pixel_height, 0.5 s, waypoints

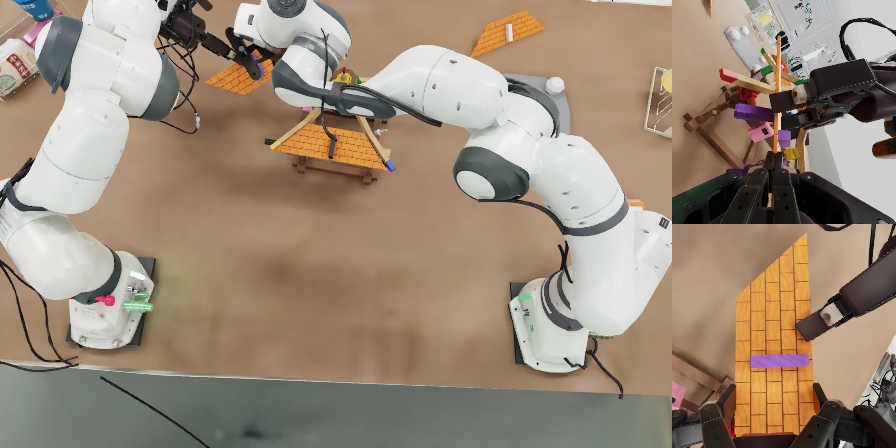R -139 983 790, -19 91 36, -52 -41 75, 75. L -214 982 789, 88 22 -43, -2 -87 -49, 4. Camera 1205, 2 94 35, 100 -2 0

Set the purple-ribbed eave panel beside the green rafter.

R271060222500500500460 L241060222500500500514
